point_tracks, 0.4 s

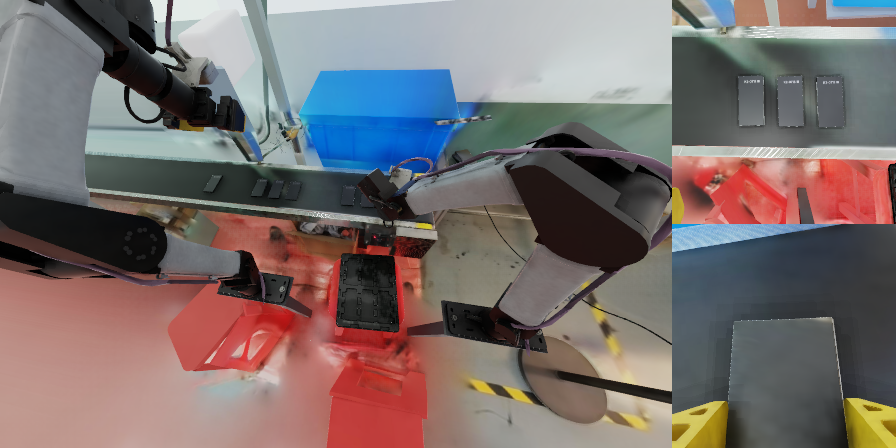R 193 -86 633, 34 -28 90, 93 26 -27, 48. L -266 -220 430, 12 1 99, 99 8 -12, 94. Camera 546, -8 -51 -86
0: (390.9, 205.2, 0.525)
1: (383.7, 195.9, 0.642)
2: (404.2, 200.6, 0.624)
10: (164.5, 88.9, 0.311)
11: (241.9, 127.2, 0.423)
12: (195.7, 126.3, 0.437)

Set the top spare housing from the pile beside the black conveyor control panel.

0: (392.4, 205.3, 0.522)
1: (387.3, 195.5, 0.636)
2: (404.8, 199.6, 0.620)
